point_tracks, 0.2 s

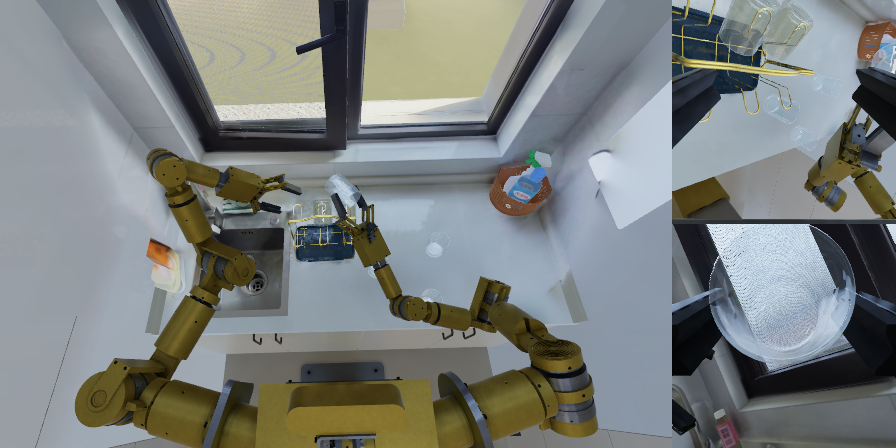R 24 -94 1002, -44 -90 1, 72 -34 60, 67. L -136 -68 1039, 70 20 68, 67 -52 -54, 89. Camera 1189, -2 -45 -89
0: (362.3, 228.8, 1.001)
1: (333.6, 196.3, 0.976)
2: (354.5, 187.8, 1.028)
10: (257.3, 191.4, 0.957)
11: (302.4, 191.5, 1.009)
12: (280.9, 211.4, 1.068)

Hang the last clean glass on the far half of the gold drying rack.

0: (362.1, 229.0, 1.001)
1: (338.4, 194.5, 0.989)
2: (349.5, 190.0, 1.017)
10: (266.0, 181.5, 0.939)
11: (312.9, 178.3, 0.976)
12: (294.7, 204.0, 1.038)
